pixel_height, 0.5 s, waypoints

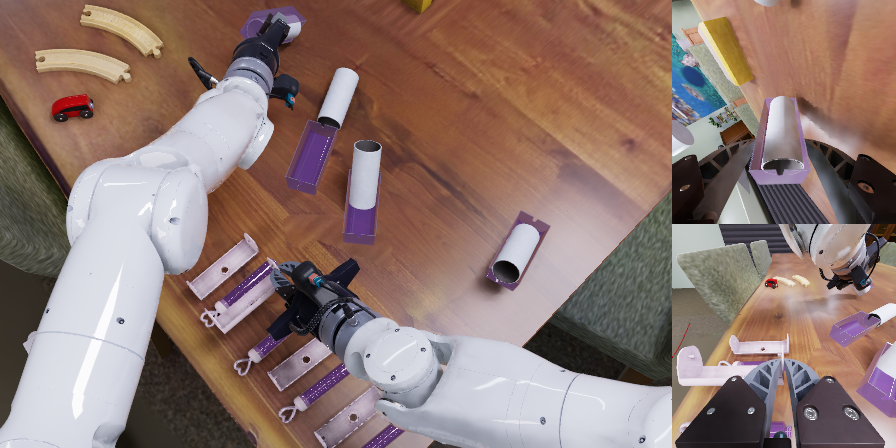R -79 964 343, -57 53 63, 74 0 67, 1. L -113 974 767, 11 43 89, -57 77 -30, 52. Camera 1055, 0 92 40, 100 0 0

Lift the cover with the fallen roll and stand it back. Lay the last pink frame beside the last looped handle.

R282271090500500499499 L265035077525530531493
